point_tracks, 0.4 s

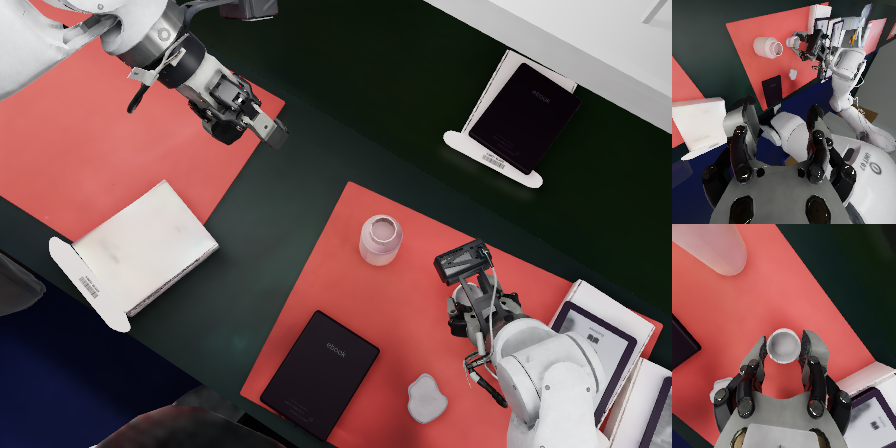R 191 106 981, -21 -28 94, 91 -39 8, 46. L -85 -102 743, 58 49 65, 61 27 -75, 64. Camera 1017, 0 -26 -97
0: (503.0, 331.6, 0.868)
1: (446.7, 305.7, 0.978)
2: (487.0, 287.6, 0.984)
10: (179.8, 61.2, 0.665)
11: (279.8, 138.2, 0.711)
12: (239.9, 125.6, 0.774)

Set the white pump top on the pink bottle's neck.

0: (506.4, 337.5, 0.856)
1: (461.0, 298.3, 0.964)
2: (473.5, 292.9, 0.966)
10: (189.0, 67.0, 0.670)
11: (286.9, 145.9, 0.711)
12: (247.0, 137.4, 0.774)
